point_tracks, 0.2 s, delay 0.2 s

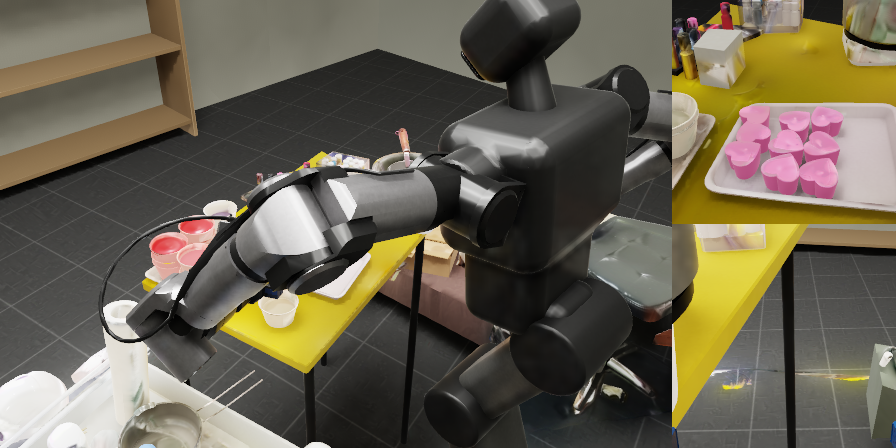R 316 -56 1557, -80 -6 60, 55 -47 69, 89. L -145 73 1105, 30 -32 90, 95 17 -25, 99. Camera 843, 0 -83 -56
0: (507.5, 203.7, 1.485)
1: (452.3, 211.6, 1.519)
2: (470.2, 192.4, 1.594)
10: (223.7, 292.7, 0.997)
11: (285.5, 270.9, 1.090)
12: (224.5, 258.5, 1.120)

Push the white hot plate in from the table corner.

0: (501.2, 206.1, 1.482)
1: (445.9, 213.6, 1.516)
2: (464.5, 194.4, 1.592)
10: (223.5, 292.6, 0.997)
11: (285.5, 270.8, 1.090)
12: (224.2, 258.4, 1.121)
